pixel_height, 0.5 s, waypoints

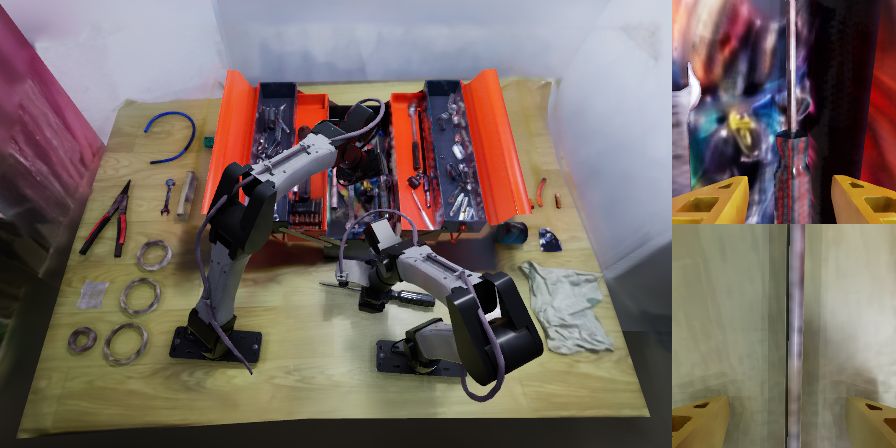R 87 897 327, -28 96 3, 15 2 99, 57. L 101 785 599, 43 85 30, 89 -46 3, 41. Camera 913, 1 87 50, 100 -2 0

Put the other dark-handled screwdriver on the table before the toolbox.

R366290018501500500501 L371175127500500500499
